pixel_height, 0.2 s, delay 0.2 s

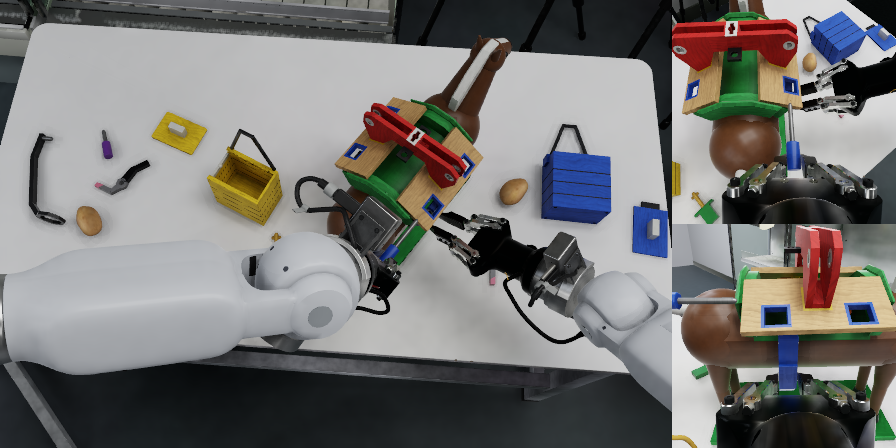R 146 943 359, -71 41 57, 62 0 78, 20. L 67 847 270, 33 87 37, 75 0 -66, 15. Camera 1081, 0 94 35, 100 0 0

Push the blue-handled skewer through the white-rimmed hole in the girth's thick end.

R430218141505500507480 L386257234500500500485
